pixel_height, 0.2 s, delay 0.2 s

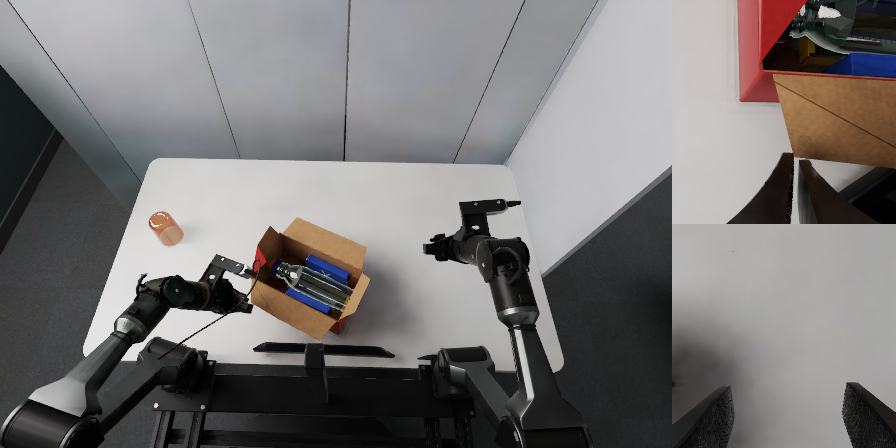R 256 715 381, -2 83 55, 100 -1 5, 60. L -221 852 302, 42 87 25, 87 -31 -38, 0. Camera 978, 0 86 51, 100 0 0

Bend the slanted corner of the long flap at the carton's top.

R454243263500500500501 L254295102472488482500
